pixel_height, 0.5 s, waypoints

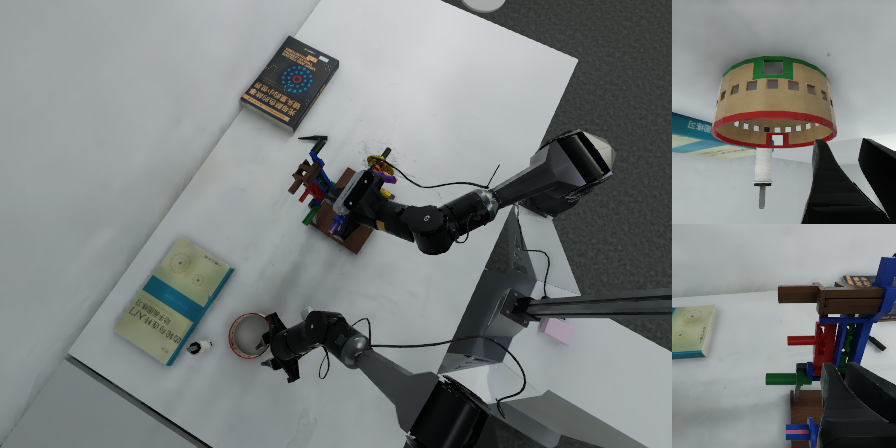R -8 650 231, -71 53 47, 55 1 83, 12. L -159 812 -83, -64 71 -27, 39 0 -92, 29. Camera 876, 0 97 26, 100 0 0

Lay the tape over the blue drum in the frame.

R332196226500500500501 L257356044501499500500
